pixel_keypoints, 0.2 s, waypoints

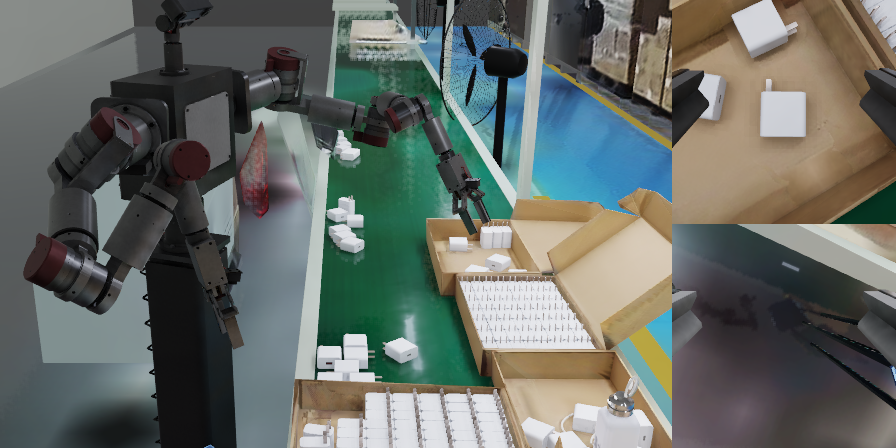R -189 214 1456, 27 93 25, 34 15 -93, 82. L 373 13 2043, 43 90 6, -50 29 -81, 81. Camera 857, 0 -94 -34

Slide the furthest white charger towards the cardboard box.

R399580511414648518429677521 L624447501636519500651500503
